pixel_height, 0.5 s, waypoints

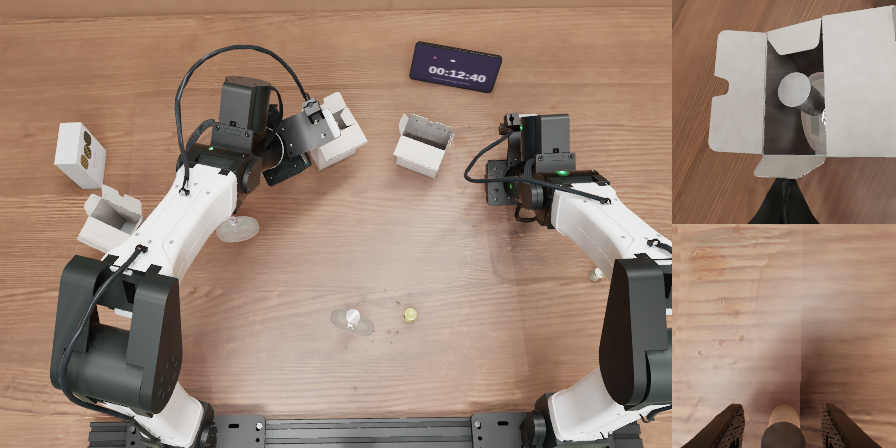R 263 861 373, -3 88 48, 100 0 6, 38. L -67 789 410, 40 73 55, 42 39 -82, 0. Camera 905, -1 95 32, 100 1 0

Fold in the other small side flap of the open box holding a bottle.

R502185030496500500499 L308124133503498499500
